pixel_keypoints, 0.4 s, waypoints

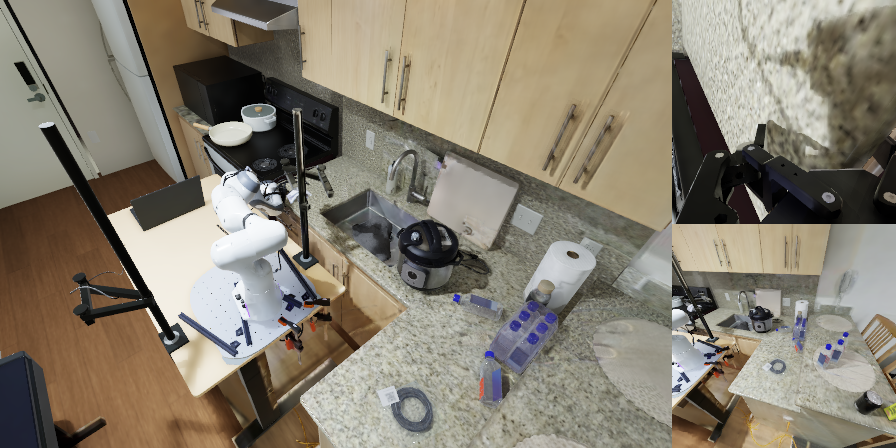R -291 -152 2029, 48 -6 88, -19 97 17, 88. Camera 1353, 0 -75 -66

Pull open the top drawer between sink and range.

R439464503453451503450477503
